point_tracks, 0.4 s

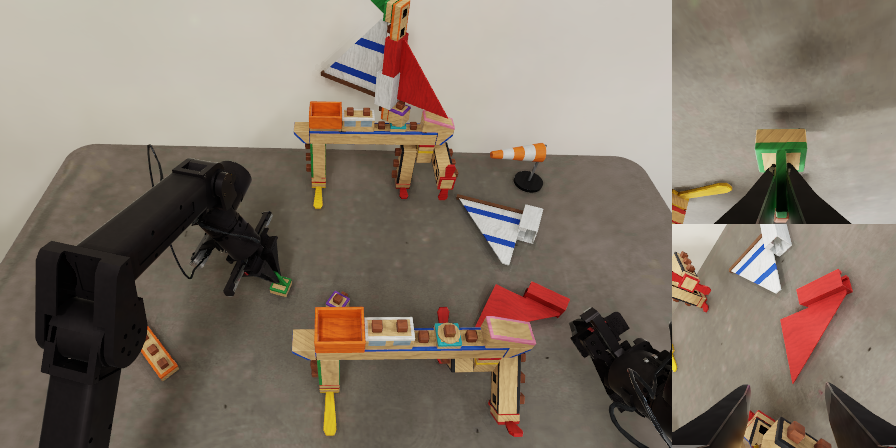R 327 150 582, -4 -19 98, 59 79 18, 44. L -107 95 788, 47 65 60, 29 -75 59, 6. Camera 716, 1 -65 -76
0: (654.1, 390.3, 0.464)
1: (573.9, 320.8, 0.576)
2: (597.8, 357.0, 0.587)
10: (234.9, 234.3, 0.716)
11: (278.4, 271.5, 0.796)
12: (273.0, 283.4, 0.781)

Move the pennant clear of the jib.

0: (655.2, 389.7, 0.463)
1: (574.8, 319.2, 0.575)
2: (599.7, 356.0, 0.586)
10: (235.4, 241.1, 0.726)
11: (277.2, 279.7, 0.803)
12: (273.1, 288.8, 0.790)
